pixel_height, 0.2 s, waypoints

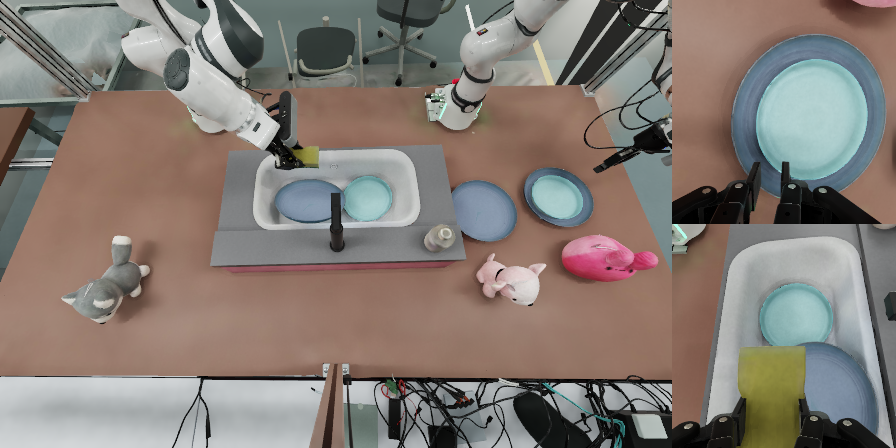R -112 624 428, 47 88 9, 4 8 -100, 44. L 911 807 494, -29 95 -12, -88 -32 -35, 21. Camera 937, -2 94 34, 100 2 0

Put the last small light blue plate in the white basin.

R300157314500500500461 L605172122499499503499
